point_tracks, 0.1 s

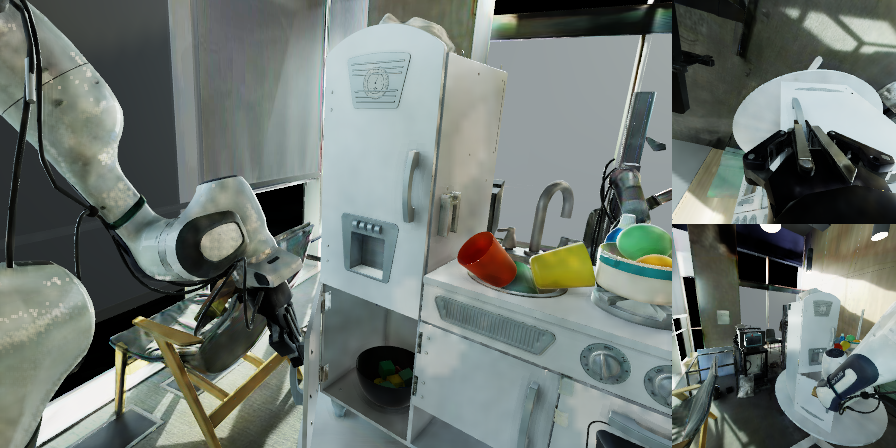R -71 241 715, 33 91 26, 0 -28 96, 14. Camera 265, 4 -97 -25
0: (271.9, 300.7, 0.683)
1: (296.1, 363.2, 0.698)
2: (297.8, 352.0, 0.731)

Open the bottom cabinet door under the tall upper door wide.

0: (246.6, 293.0, 0.711)
1: (270.7, 354.4, 0.718)
2: (275.0, 348.5, 0.737)
